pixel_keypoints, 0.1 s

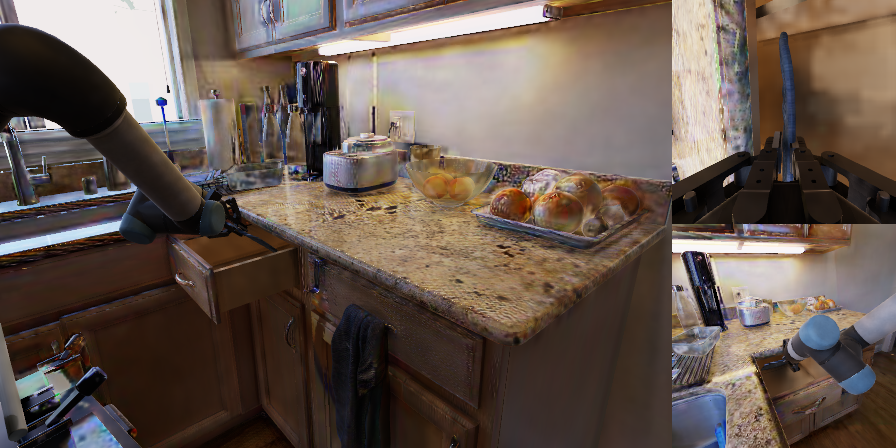R -265 15 1092, 61 48 64, -50 85 -16, 7. Camera 316, -4 -95 -31

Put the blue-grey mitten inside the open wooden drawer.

R370488505405519503402527504
